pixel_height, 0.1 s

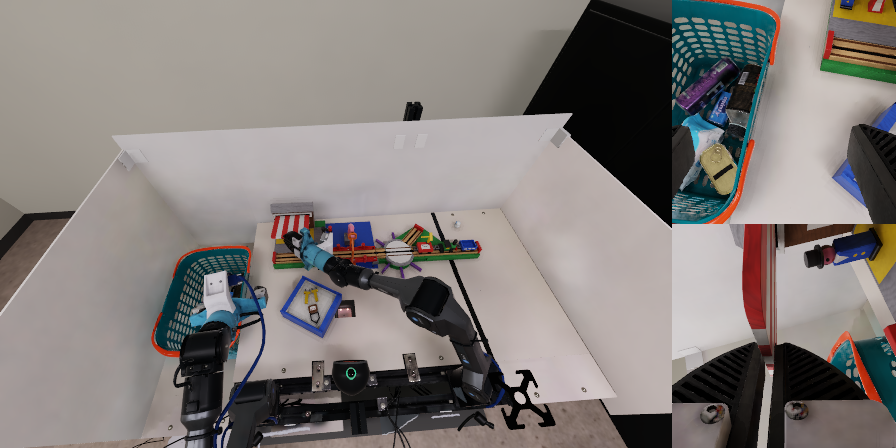R -172 703 493, -76 17 63, 0 97 -26, 5. L -267 641 264, -16 71 69, 97 -1 23, 89. Camera 866, -1 79 62, 100 1 0

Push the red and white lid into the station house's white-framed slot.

R287238162500500500495 L238296225500500500501
